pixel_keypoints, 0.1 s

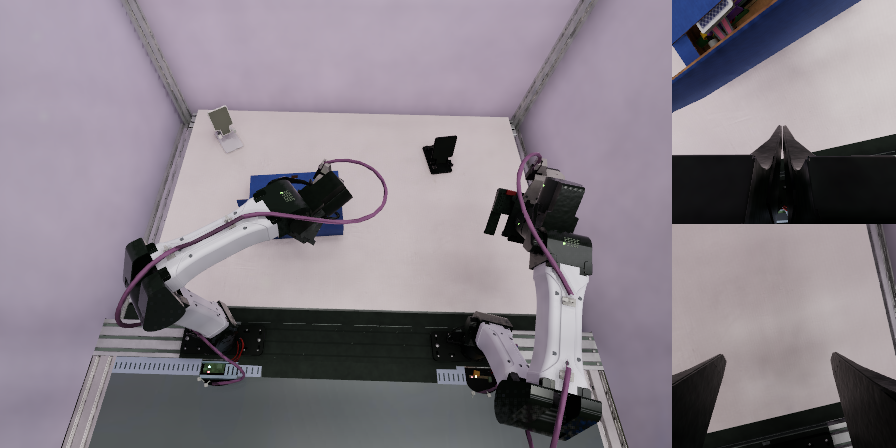R 396 2 822, 18 -29 94, 97 22 -12, 85. L -81 13 845, -1 -5 100, 87 50 3, 0. Camera 930, 0 -49 -87

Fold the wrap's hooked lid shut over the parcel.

R692522490651484489701499488 L464505537468507532461501531
